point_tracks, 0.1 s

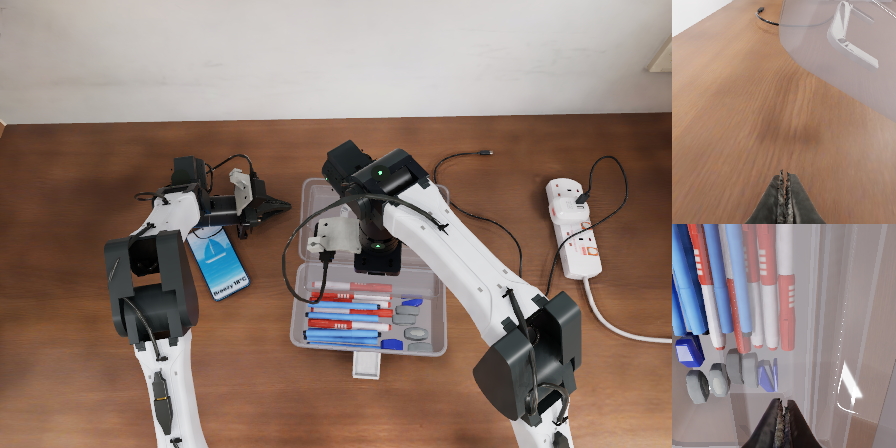R 66 61 786, 4 45 89, 9 -89 44, 0. L -103 -33 957, 95 -8 32, 21 89 -41, 0. Camera 878, -2 -45 -89
0: (379.8, 229.4, 0.679)
1: (376.1, 267.6, 0.782)
2: (376.8, 256.1, 0.791)
10: (221.6, 211.2, 0.919)
11: (284.4, 211.5, 0.953)
12: (282.8, 202.7, 0.961)

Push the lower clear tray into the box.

0: (377.0, 230.2, 0.682)
1: (373.4, 269.1, 0.784)
2: (374.0, 257.8, 0.793)
10: (224.8, 209.2, 0.927)
11: (287.8, 207.9, 0.950)
12: (286.3, 199.3, 0.959)
